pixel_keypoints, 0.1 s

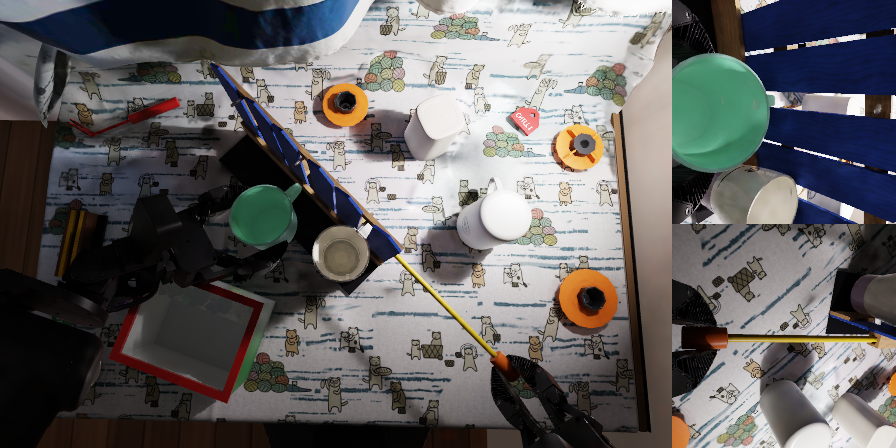R 234 199 550, -15 -41 90, 68 -70 -21, 20. L -100 -5 612, 74 -30 61, 52 82 -23, 84. Camera 691, -1 -15 -99

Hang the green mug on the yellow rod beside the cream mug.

R730840500662731499682706501 L363539495449524502428472487
